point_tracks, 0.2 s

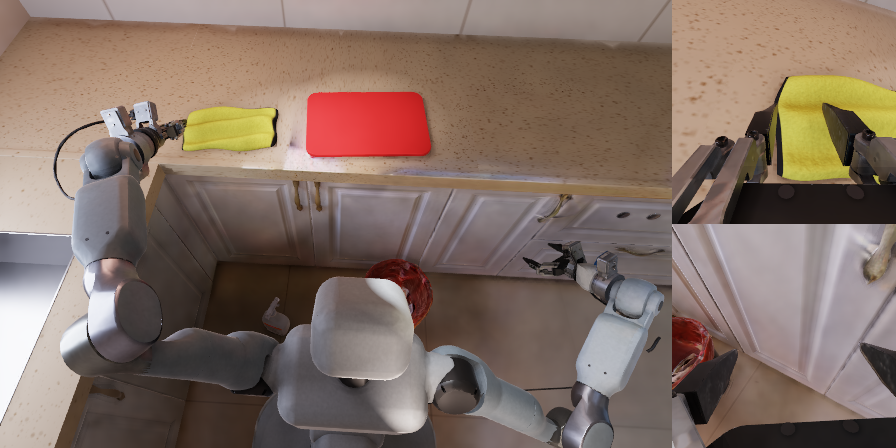R 618 83 1188, -38 -33 86, 88 -40 24, 101. L -413 -263 1003, 8 -48 87, 97 -16 -18, 38. Camera 1602, 0 -50 -87
0: (570.9, 267.3, 1.084)
1: (520.5, 259.2, 1.173)
2: (550.2, 242.8, 1.202)
10: (155.7, 136.3, 0.898)
11: (188.1, 120.9, 0.997)
12: (168.1, 125.6, 1.008)

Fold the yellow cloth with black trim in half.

10: (154.8, 134.4, 0.900)
11: (186.8, 119.0, 0.999)
12: (167.1, 124.0, 1.009)
